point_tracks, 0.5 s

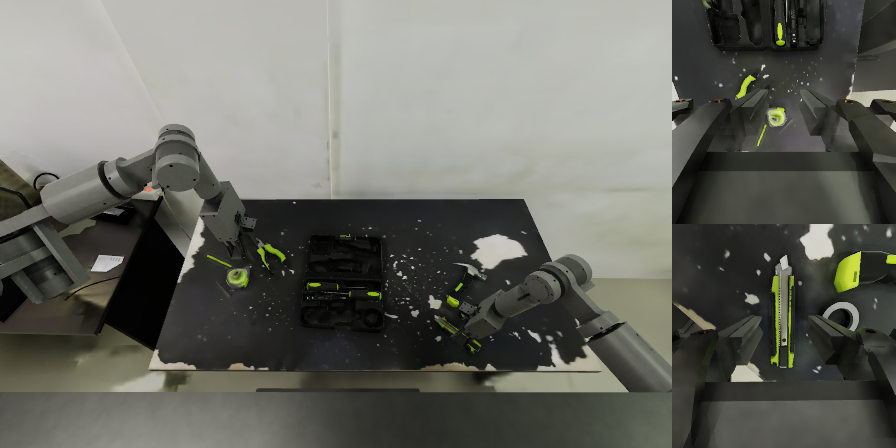R 342 292 879, -10 51 85, 67 -60 44, 52. L -217 67 808, 14 59 79, -7 80 -59, 36. Base. Camera 919, 0 -59 -81
0: (481.8, 318.9, 0.776)
1: (453.8, 340.2, 0.863)
2: (466.8, 320.5, 0.894)
10: (231.1, 222.1, 0.713)
11: (247.6, 260.3, 0.791)
12: (252.6, 241.2, 0.825)
base: (0.000, 0.000, 0.000)

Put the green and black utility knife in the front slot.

0: (480.6, 319.6, 0.782)
1: (452.6, 340.8, 0.869)
2: (466.0, 320.7, 0.901)
10: (231.1, 222.2, 0.713)
11: (247.5, 260.5, 0.791)
12: (252.6, 241.1, 0.825)
base: (0.000, 0.000, 0.001)
